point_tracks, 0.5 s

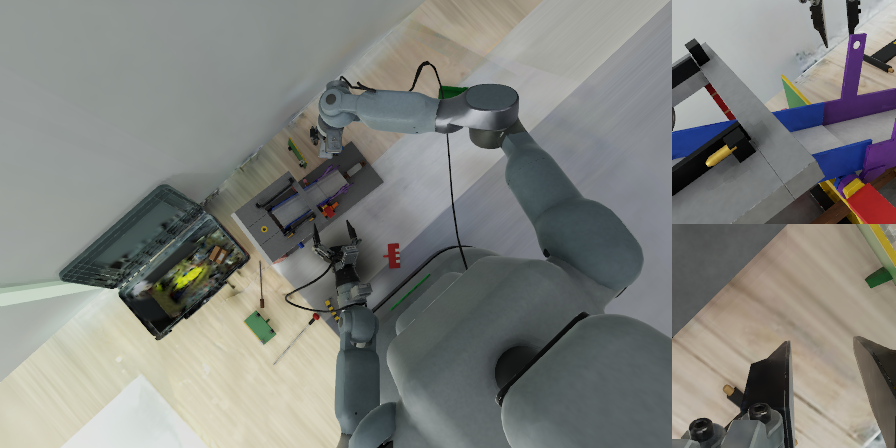R -52 -262 1169, -20 9 98, -98 0 -20, 27. L -15 -6 1021, -26 -91 33, 91 -11 40, 100. Camera 1283, 0 -6 -100
0: (326.5, 132.0, 1.051)
1: (327.3, 144.7, 1.173)
2: (313.0, 144.0, 1.164)
10: (341.8, 261.2, 0.981)
11: (349.6, 219.7, 1.045)
12: (311.3, 224.2, 0.997)

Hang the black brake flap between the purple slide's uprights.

0: (333.1, 128.1, 1.081)
1: (332.3, 130.8, 1.202)
2: (317.7, 135.2, 1.192)
10: (341.7, 261.2, 0.981)
11: (349.6, 219.7, 1.045)
12: (311.3, 224.2, 0.997)
